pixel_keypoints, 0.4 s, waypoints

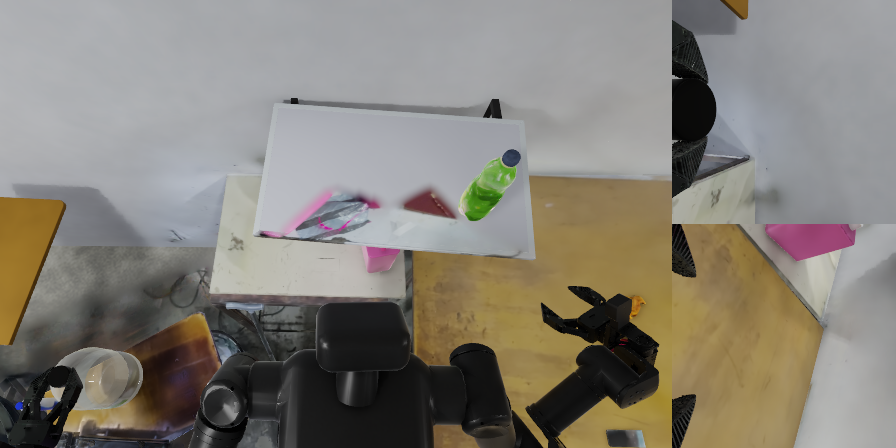R 588 189 1137, -40 -42 81, 88 -42 21, 95. L -655 351 991, 3 -80 60, 100 2 -2, 48. Camera 1338, -1 -38 -92

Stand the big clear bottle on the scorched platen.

L202822483234738485214738485
